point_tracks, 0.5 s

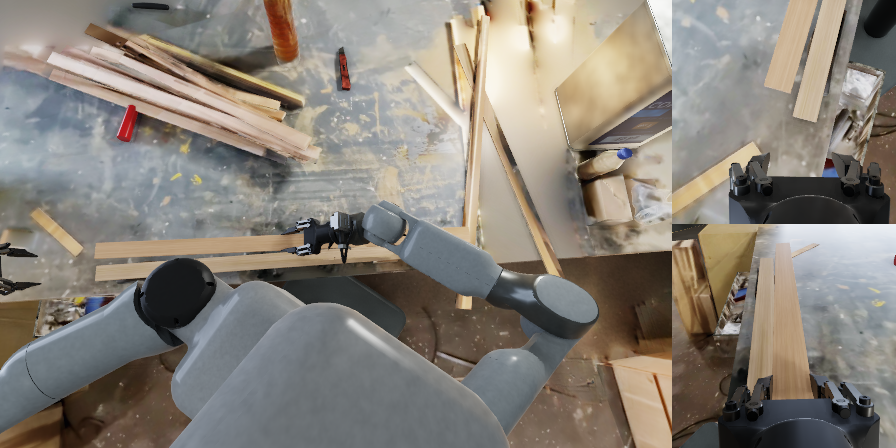R -140 50 905, -82 18 55, -5 -97 25, 43. L -732 112 809, 20 18 96, 33 91 -24, 72. Camera 972, 0 -25 -97
0: (319.2, 235.1, 0.839)
1: (284.5, 253.7, 0.897)
2: (284.3, 231.0, 0.913)
10: (-26.4, 267.1, 0.694)
11: (37.3, 288.0, 0.798)
12: (33.0, 252.5, 0.820)

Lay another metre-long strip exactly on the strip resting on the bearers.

0: (313.7, 243.4, 0.850)
1: (279.6, 254.2, 0.912)
2: (279.5, 247.0, 0.917)
10: (-26.4, 267.1, 0.694)
11: (37.3, 288.2, 0.798)
12: (33.0, 252.4, 0.821)
